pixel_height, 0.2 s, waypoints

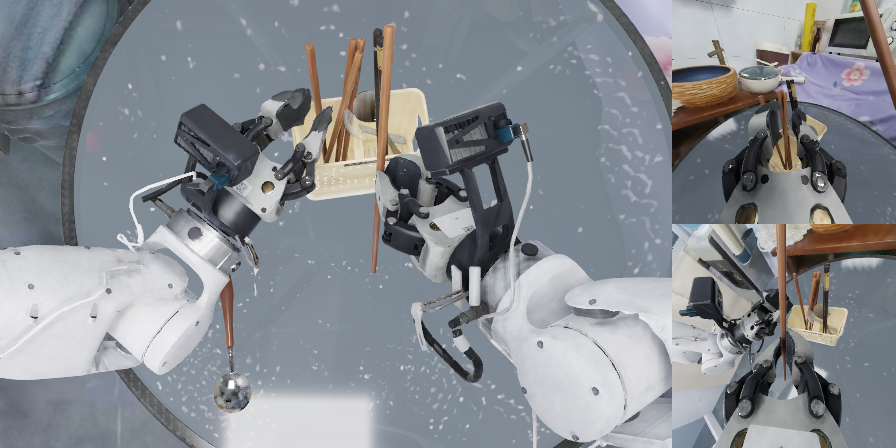R 44 658 191, -58 46 67, 81 40 43, 5. L -21 703 274, 63 -10 77, 77 -5 -63, 15. Camera 943, 0 97 22, 100 0 0

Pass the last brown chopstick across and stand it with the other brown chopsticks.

R387164292508494502495 L307104272493503504501
